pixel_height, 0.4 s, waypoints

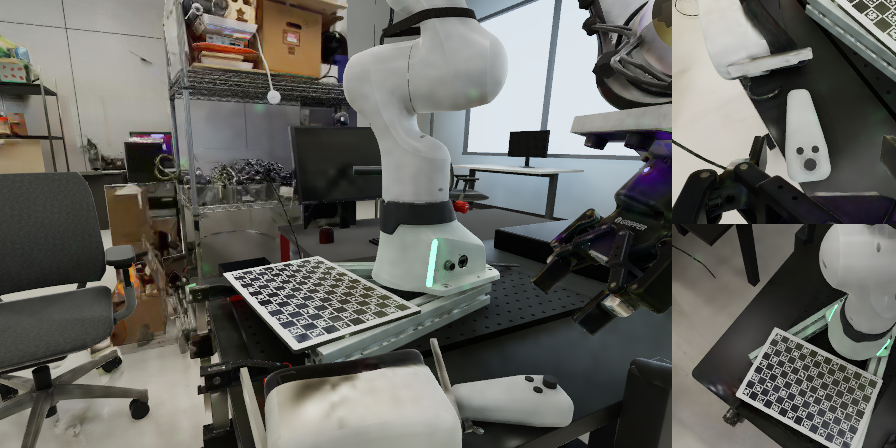R 223 158 344, -62 78 7, 11 0 99, 88. Camera 273, 0 21 98, 100 0 0

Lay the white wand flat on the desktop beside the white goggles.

done
